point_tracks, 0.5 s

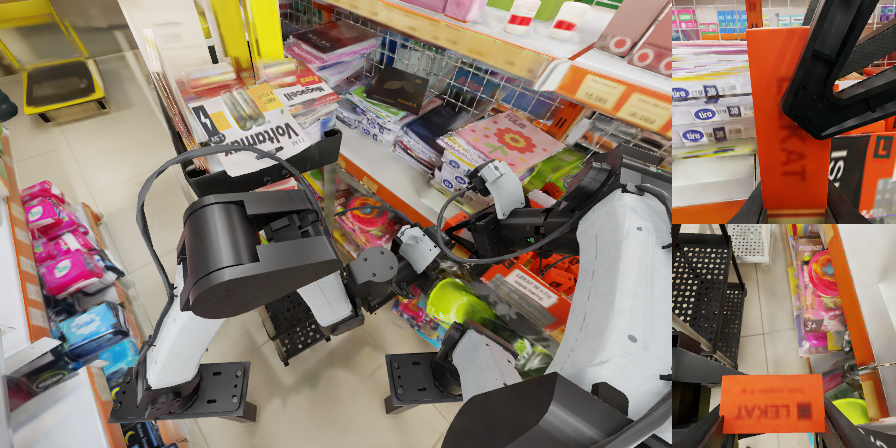R 212 7 464, -41 -1 91, 84 -41 37, 39. L 204 36 515, 84 -46 30, 55 67 -50, 21. Camera 546, 3 -62 -78
0: (537.7, 230.2, 0.354)
1: (449.4, 235.3, 0.453)
2: (472.5, 221.0, 0.474)
10: (395.3, 276.4, 0.479)
11: (452.8, 250.9, 0.504)
12: (436.6, 235.8, 0.525)

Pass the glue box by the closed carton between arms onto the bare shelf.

0: (537.7, 230.3, 0.354)
1: (450.5, 234.7, 0.454)
2: (471.4, 221.6, 0.473)
10: (395.2, 276.9, 0.482)
11: (452.2, 251.9, 0.508)
12: (436.5, 237.0, 0.528)
